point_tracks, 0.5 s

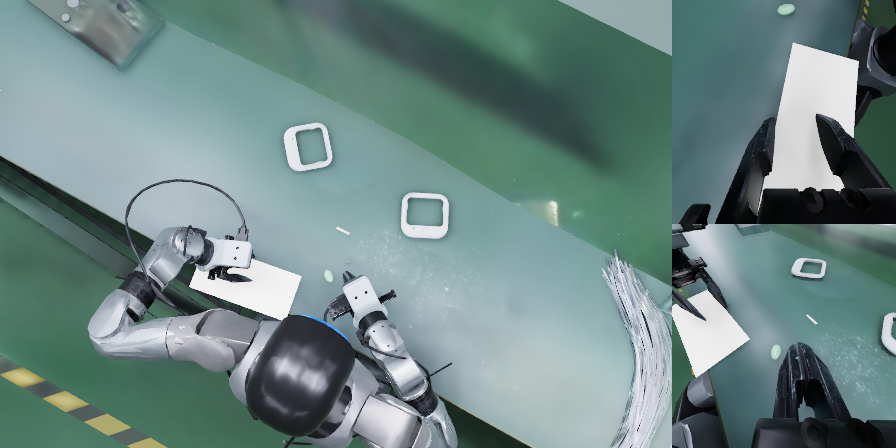R 21 99 1215, -40 -66 64, 89 -46 8, 0. L -172 86 1266, 63 30 71, -14 95 -27, 40. Camera 1277, 0 -15 -99
0: (374.9, 325.3, 1.139)
1: (342.4, 279.2, 1.214)
2: (351.8, 274.3, 1.216)
10: (200.6, 251.0, 1.181)
11: (245.7, 282.6, 1.258)
12: (251.3, 252.8, 1.274)

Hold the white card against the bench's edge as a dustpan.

0: (374.9, 325.1, 1.138)
1: (342.4, 279.1, 1.214)
2: (351.8, 274.1, 1.215)
10: (187.0, 258.7, 1.164)
11: (242.3, 286.1, 1.229)
12: (244.4, 252.7, 1.248)
